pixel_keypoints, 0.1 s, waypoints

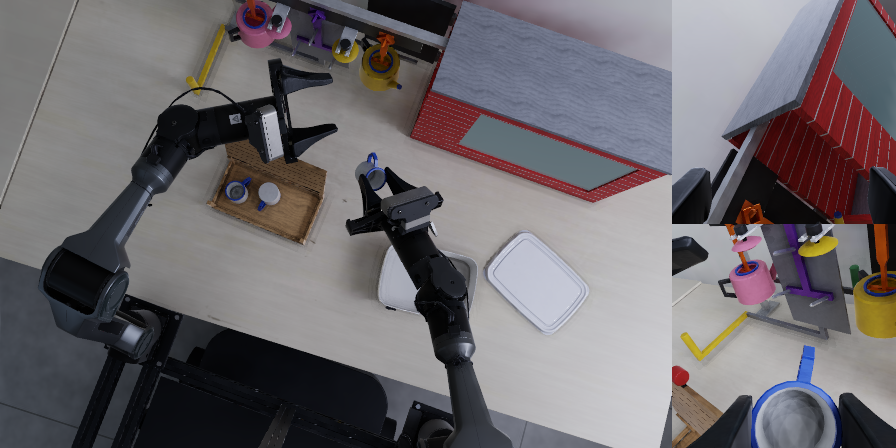R 66 -72 999, -40 -79 46, 91 -28 31, 40. L -14 -179 930, 97 -21 12, 10 80 59, 76. Camera 1232, 0 -12 -99

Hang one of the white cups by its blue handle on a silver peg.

R599468469538391446562369443 L413346500494364499487282502
